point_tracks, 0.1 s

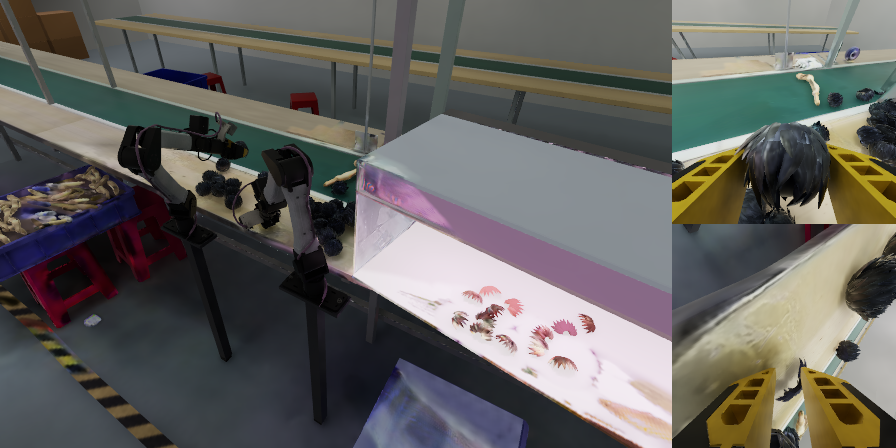R -270 -25 1382, -27 18 95, -44 -89 5, 24. L -379 -297 1445, 74 -3 67, 63 39 -68, 62. Camera 825, 0 -80 -60
0: (268.2, 210.7, 1.268)
1: (267.8, 222.8, 1.381)
2: (262.7, 212.3, 1.383)
10: (211.6, 146.0, 1.364)
11: (245.6, 152.1, 1.417)
12: (236.3, 147.0, 1.473)

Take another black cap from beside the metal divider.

0: (266.9, 207.6, 1.254)
1: (268.1, 223.0, 1.362)
2: (263.2, 212.3, 1.370)
10: (211.6, 146.0, 1.364)
11: (245.0, 151.7, 1.421)
12: (236.9, 147.3, 1.469)
